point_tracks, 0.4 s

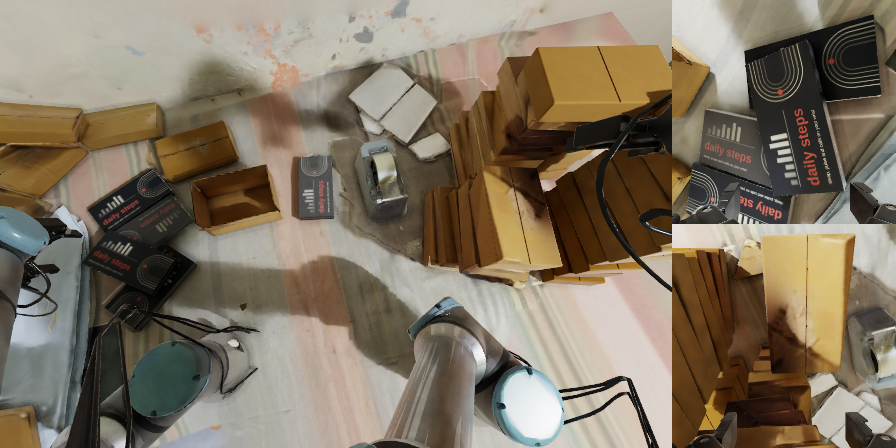R 394 -114 426, 3 -7 100, -100 -7 3, 87. L -592 59 629, 13 6 99, -57 82 3, 87. Camera 761, -3 -37 -93
0: (697.9, 126.0, 0.307)
1: (635.7, 149.9, 0.425)
2: (562.5, 145.3, 0.428)
10: (-3.1, 253.3, 0.511)
11: (55.0, 270.7, 0.631)
12: (81.4, 231.0, 0.628)

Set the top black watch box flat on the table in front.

10: (-3.9, 259.4, 0.514)
11: (55.2, 275.6, 0.634)
12: (79.9, 235.3, 0.631)
